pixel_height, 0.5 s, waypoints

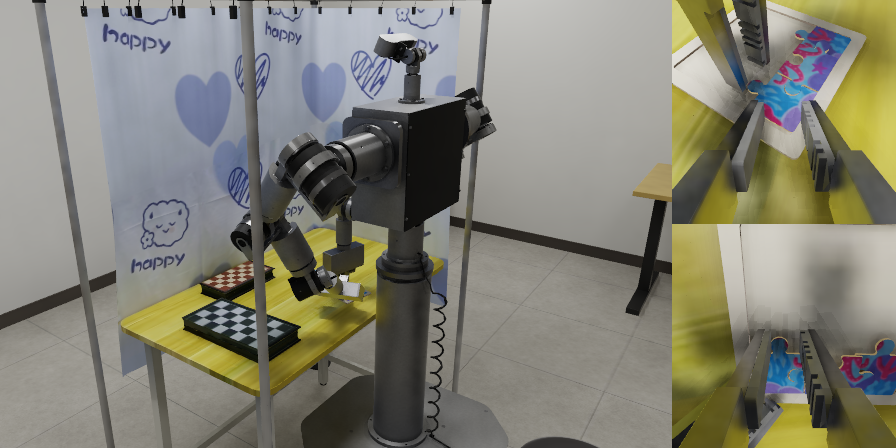R 25 879 1768, 0 100 -1, 74 0 67, 15. L 35 883 1726, 23 61 76, 96 0 -29, 20. Camera 901, 0 34 94, 100 0 0

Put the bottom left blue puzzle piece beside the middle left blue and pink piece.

R343291019499500500500 L347298015498500501501
